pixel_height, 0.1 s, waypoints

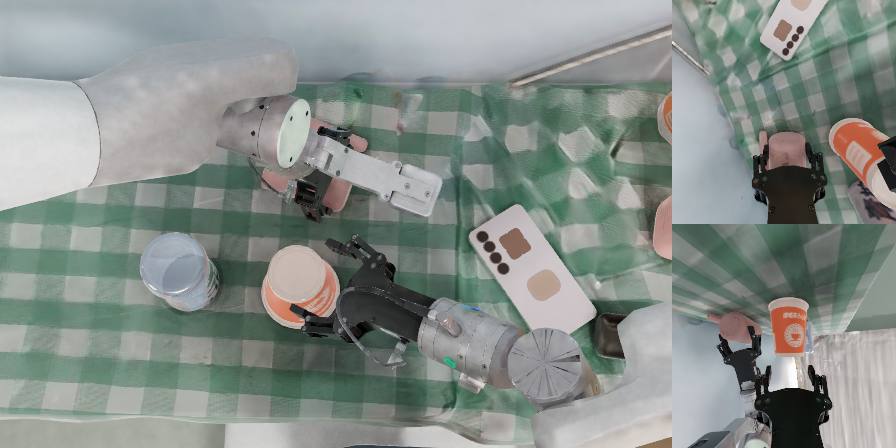R -13 788 149, -76 50 41, -48 0 -88, 69. L -4 869 286, 27 96 12, -32 20 -92, 69. Camera 928, 0 97 26, 100 0 0

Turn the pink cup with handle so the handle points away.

R324281139500500500501 L333178059500499500464
